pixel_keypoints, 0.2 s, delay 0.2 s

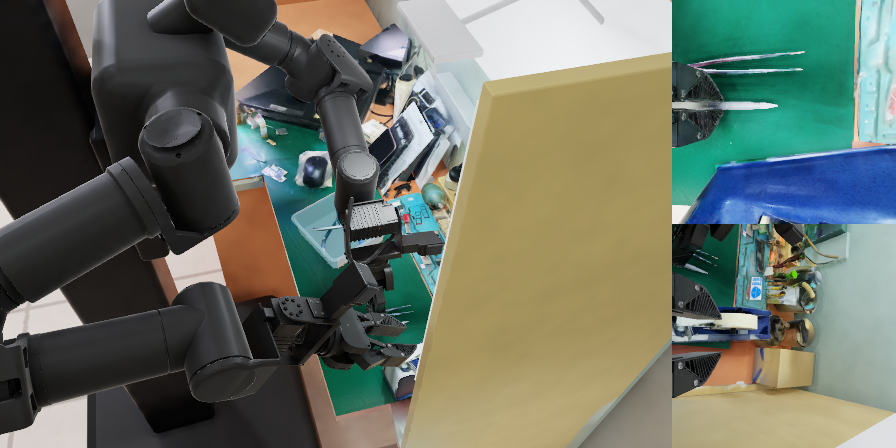R 106 186 871, 75 17 64, 36 70 -61, 33. L 80 200 1100, 8 84 54, 23 51 -83, 8. Camera 988, -1 -66 -75

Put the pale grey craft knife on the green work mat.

R512673500561659499574697502 L537581504542663498536642509
